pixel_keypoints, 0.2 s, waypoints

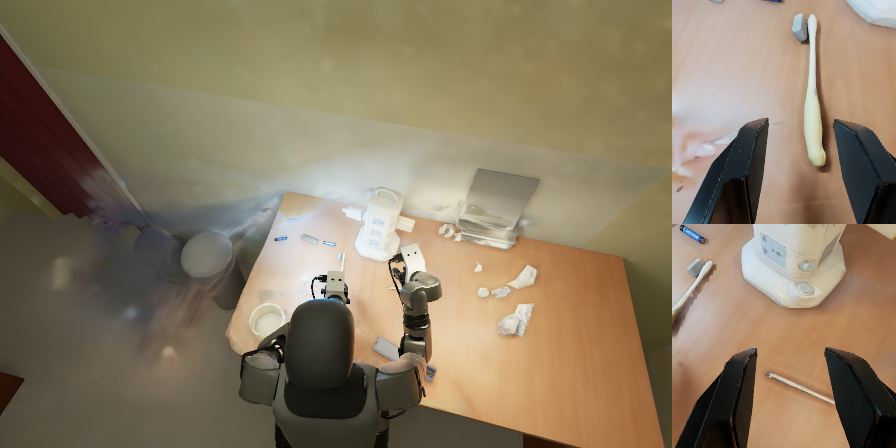R 187 126 1029, -25 -19 95, 94 -28 19, 38. L 3 187 1110, 6 -33 94, 100 6 -4, 36. Camera 1074, 0 -56 -83

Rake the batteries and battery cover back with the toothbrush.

R585586497555570496577560498 L500624504512593503494591504
